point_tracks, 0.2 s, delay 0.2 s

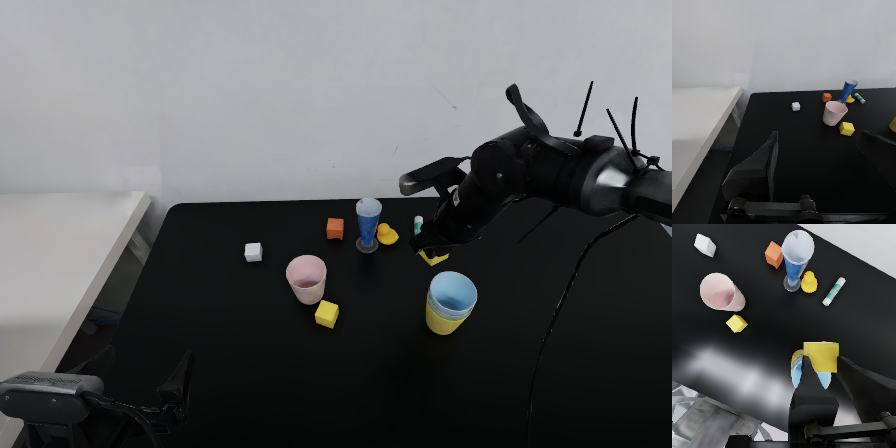R 164 32 546, -6 45 89, 89 -38 25, 31. L -233 169 427, 11 -47 87, 99 3 -11, 100. Camera 629, -4 -66 -75
0: (470.4, 206.7, 0.439)
1: (426.2, 250.8, 0.539)
2: (452.6, 238.0, 0.552)
10: (72.6, 465.5, 0.322)
11: (193.9, 364.0, 0.421)
12: (103.0, 356.9, 0.433)

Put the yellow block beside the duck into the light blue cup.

0: (488.6, 220.6, 0.427)
1: (443.6, 267.9, 0.523)
2: (466.1, 255.4, 0.536)
10: (72.5, 465.4, 0.322)
11: (193.9, 363.9, 0.421)
12: (103.0, 356.8, 0.433)
